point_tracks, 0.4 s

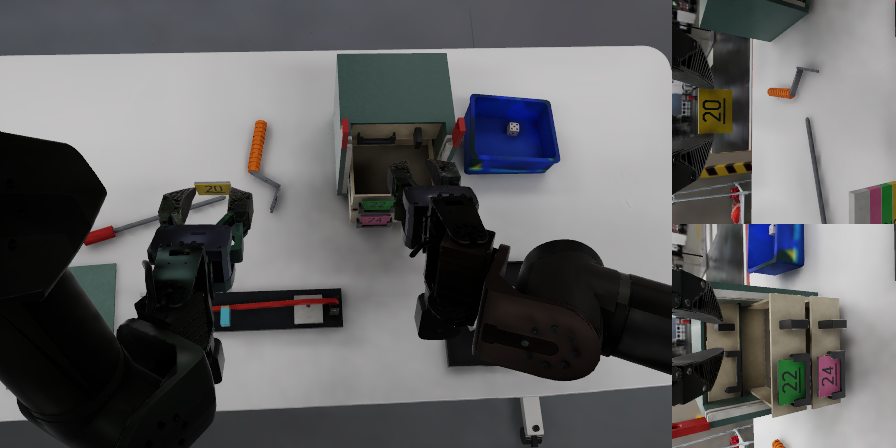R 106 -80 803, -6 -51 86, -100 2 -5, 24. L -153 -42 758, -4 -56 83, -100 2 -3, 43. Camera 858, 4 -38 -92
0: (435.3, 207.7, 0.700)
1: (433.9, 163.0, 0.804)
2: (400.4, 163.5, 0.802)
10: (197.8, 247.3, 0.658)
11: (186.6, 190.3, 0.757)
12: (237.8, 189.6, 0.759)

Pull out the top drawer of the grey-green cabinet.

0: (443.2, 191.8, 0.695)
1: (440.7, 152.9, 0.802)
2: (408.0, 153.2, 0.800)
10: (197.8, 247.3, 0.659)
11: (191.1, 190.3, 0.757)
12: (233.2, 189.7, 0.759)
